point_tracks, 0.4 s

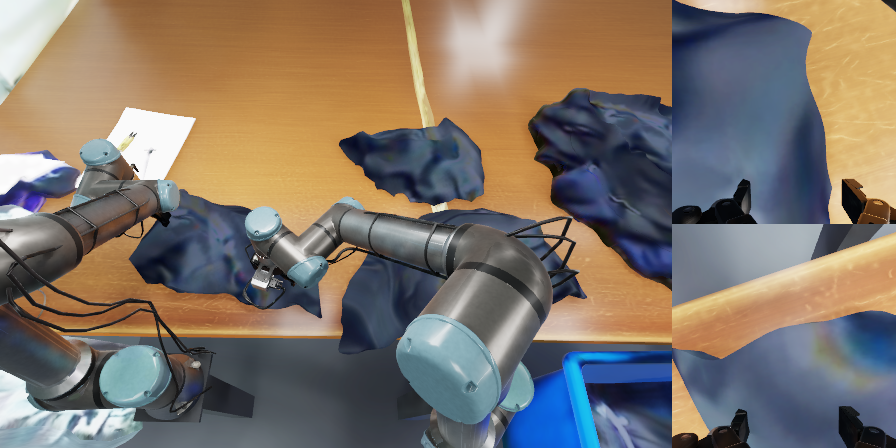R -155 155 989, -1 51 86, -94 -29 16, 74. L -561 -11 1085, -1 51 86, -95 -27 15, 75. Camera 1004, 1 -51 -86
0: (275.5, 261.2, 0.886)
1: (296.7, 284.2, 0.981)
2: (266.1, 273.8, 0.996)
10: (136.9, 198.3, 0.982)
11: (142.1, 216.3, 1.092)
12: (168.8, 224.5, 1.079)

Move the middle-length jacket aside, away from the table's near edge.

0: (275.4, 261.6, 0.888)
1: (288.3, 281.7, 0.988)
2: (274.1, 276.9, 0.995)
10: (137.4, 198.8, 0.983)
11: (149.4, 218.9, 1.090)
12: (162.3, 222.8, 1.083)
